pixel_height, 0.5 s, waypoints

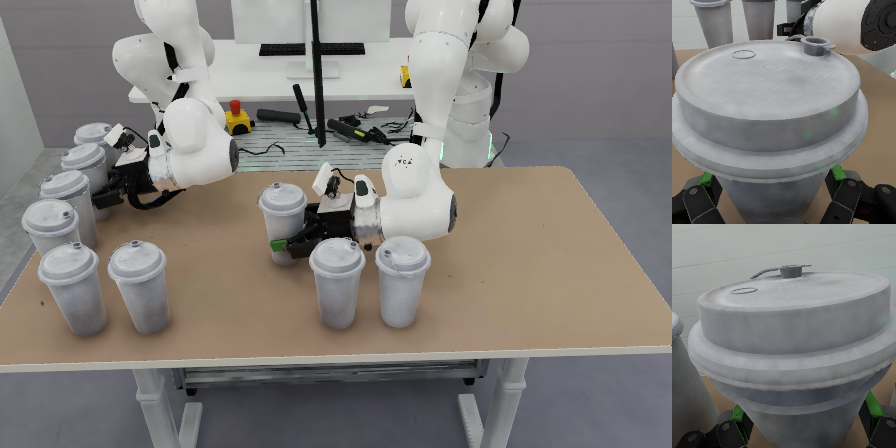R -544 670 1056, -97 26 -1, -1 0 100, 78. L -117 672 904, -95 26 17, 18 0 98, 77. Camera 729, 0 58 81, 100 0 0

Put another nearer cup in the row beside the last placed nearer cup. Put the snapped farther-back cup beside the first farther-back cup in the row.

R087191059500500500451 L277228070500500500451
